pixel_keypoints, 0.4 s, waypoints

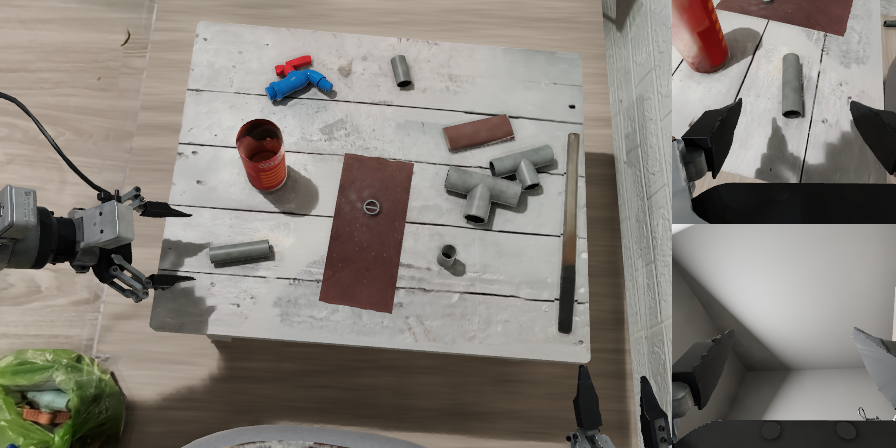R 253 139 709, -17 -99 1, -30 7 95, 85. L -182 28 953, 78 7 62, 14 95 -29, 79. Camera 1239, 0 -30 -95

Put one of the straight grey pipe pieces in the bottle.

R797890500815737497739715503 L296536553385574556381514543
